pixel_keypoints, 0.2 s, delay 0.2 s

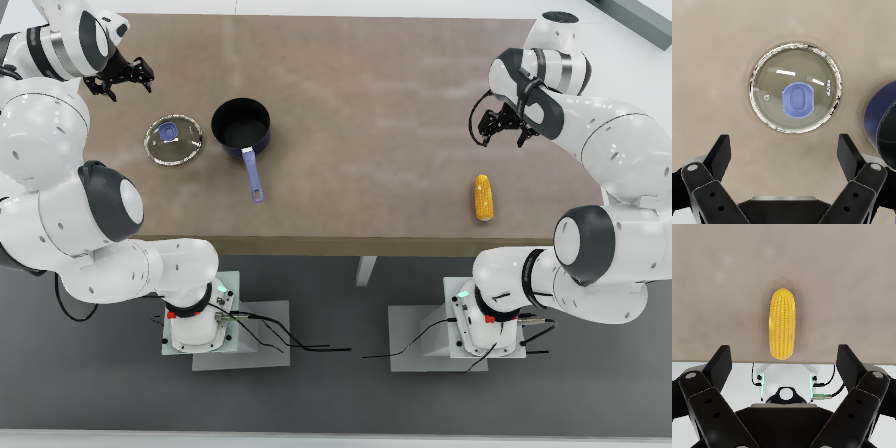R 429 -204 1134, -3 58 81, 100 2 3, 87. L -520 -331 1120, 2 30 95, 96 -27 7, 87. Camera 1171, 1 -33 -94

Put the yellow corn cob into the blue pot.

R666391564635438558671440555 L273263500318303501273318497
